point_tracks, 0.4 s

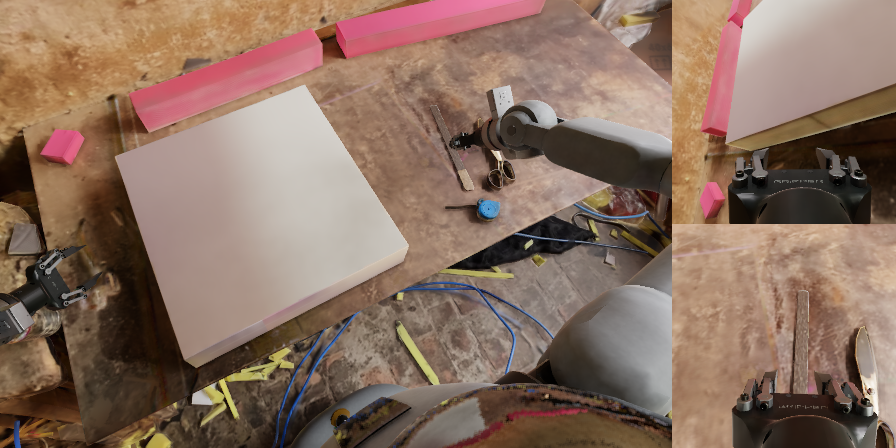R 317 -210 1076, -13 -9 99, 97 -24 11, 46. L -488 73 834, 22 -38 90, 34 89 29, 61. Camera 946, 0 -45 -89
0: (481.9, 137.1, 0.957)
1: (447.5, 145.1, 1.072)
2: (471.5, 139.6, 1.079)
10: (39.3, 292.3, 0.726)
11: (101.1, 277.8, 0.845)
12: (80.2, 242.7, 0.822)

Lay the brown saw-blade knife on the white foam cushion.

0: (484.9, 136.6, 0.957)
1: (450.9, 144.7, 1.072)
2: (475.2, 140.2, 1.079)
10: (37.4, 294.1, 0.720)
11: (100.1, 279.4, 0.840)
12: (78.8, 243.8, 0.816)
